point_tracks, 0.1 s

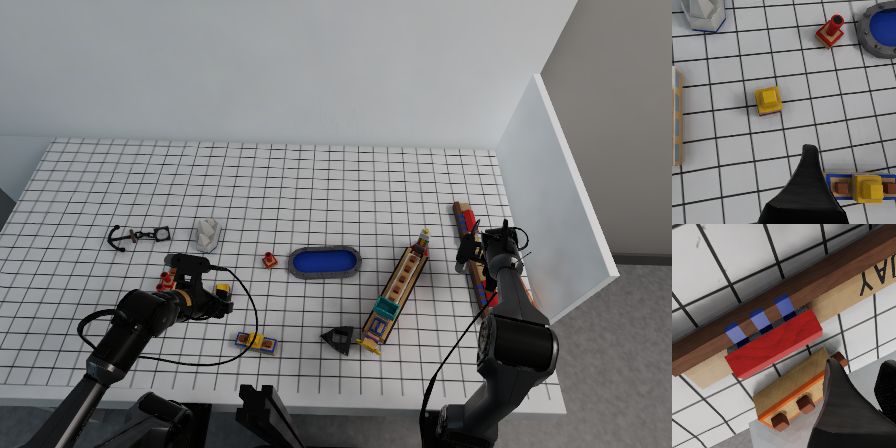R 393 116 990, 28 38 88, 39 -88 25, 25. L -255 150 843, 19 3 98, 97 13 -19, 56. Camera 988, 2 -54 -84
0: (499.5, 256.2, 0.885)
1: (493.3, 279.4, 0.985)
2: (498.6, 262.8, 0.996)
10: (181.8, 305.2, 0.725)
11: (230.8, 298.8, 0.836)
12: (197.7, 292.7, 0.850)

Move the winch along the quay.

0: (508.5, 260.0, 0.887)
1: (506.0, 283.7, 0.983)
2: (506.9, 266.6, 0.998)
10: (181.8, 305.2, 0.725)
11: (230.8, 298.8, 0.836)
12: (197.8, 292.8, 0.850)
